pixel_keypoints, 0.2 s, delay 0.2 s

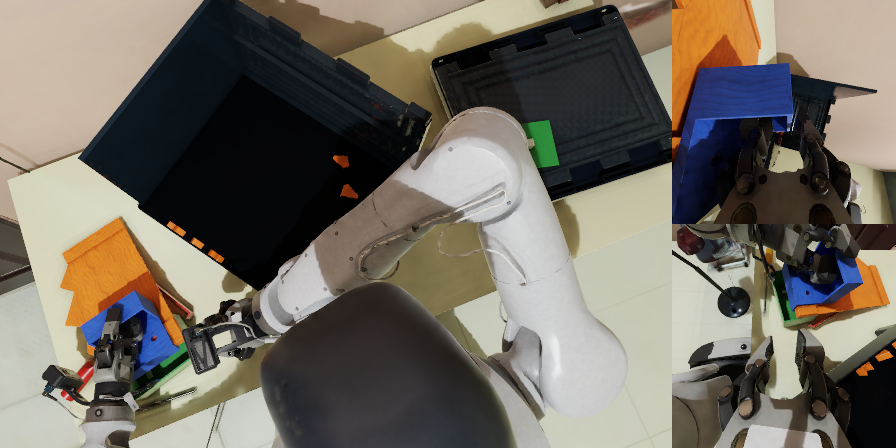R -205 196 985, -71 41 58, -38 -91 18, 31. L -378 163 1020, -7 -91 42, -14 -40 -90, 28. Camera 1166, 0 -19 -98

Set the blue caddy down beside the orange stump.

R423640500385697500373650501 L277742499280634511286639486
